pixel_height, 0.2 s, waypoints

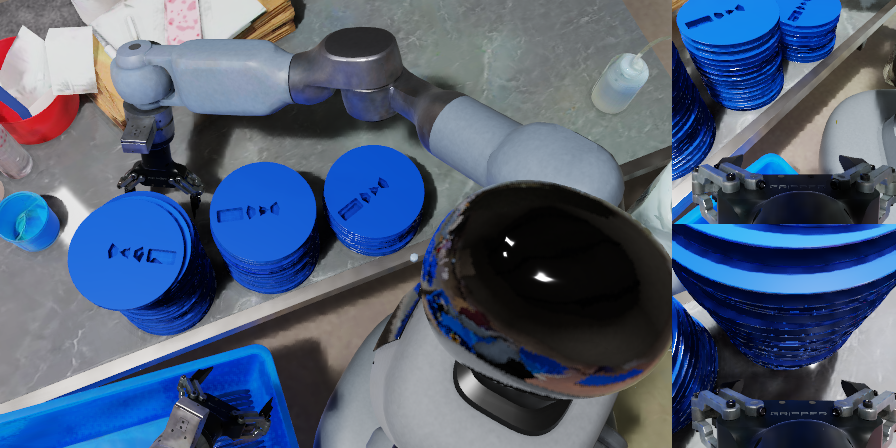R -308 1246 453, -4 89 -46, -100 0 9, 103. L -145 1155 145, 28 79 55, 90 0 -44, 103. Camera 1311, 0 94 33, 100 0 0

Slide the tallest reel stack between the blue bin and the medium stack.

R164195108497509501500 L243382156500500500500
